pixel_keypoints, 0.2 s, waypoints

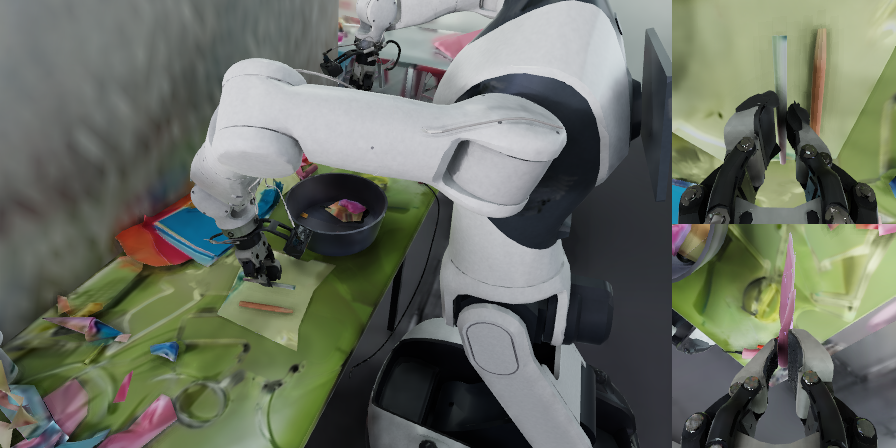R 58 -338 1192, -19 84 51, -37 -54 76, 8. L -148 122 913, 26 78 57, -21 62 -76, 6. Camera 729, 0 -77 -64

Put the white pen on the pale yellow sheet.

R530256500521323503519321497 L413530513431596515434587509
